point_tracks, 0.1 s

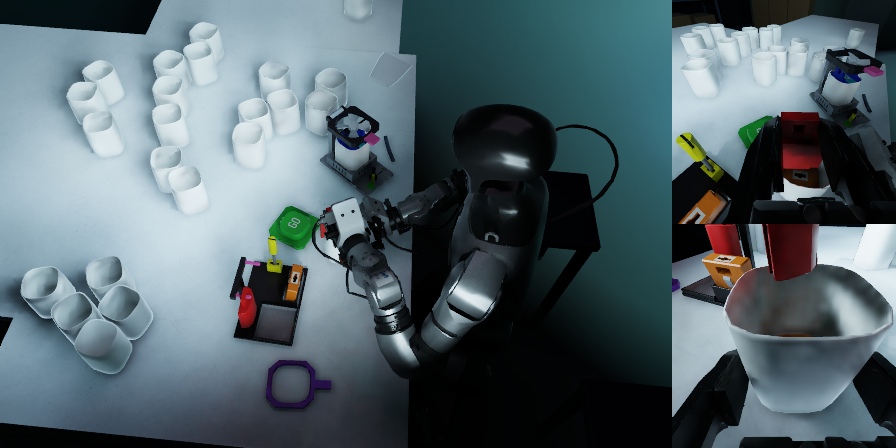R 18 33 1250, -92 38 11, -26 -80 54, 72. L -4 -24 1122, -37 -60 71, 92 -35 18, 28. Camera 1090, 0 -56 -83
0: (395.0, 218.3, 1.237)
1: (349.9, 256.2, 1.225)
2: (338.7, 222.4, 1.275)
10: (358.0, 250.0, 1.036)
11: (345.1, 207.5, 1.126)
12: (322.7, 215.9, 1.117)

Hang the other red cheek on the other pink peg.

0: (394.9, 218.3, 1.236)
1: (349.0, 253.8, 1.228)
2: (339.3, 224.5, 1.272)
10: (347.7, 265.7, 1.016)
11: (312.0, 224.7, 1.087)
12: (297.7, 236.5, 1.075)
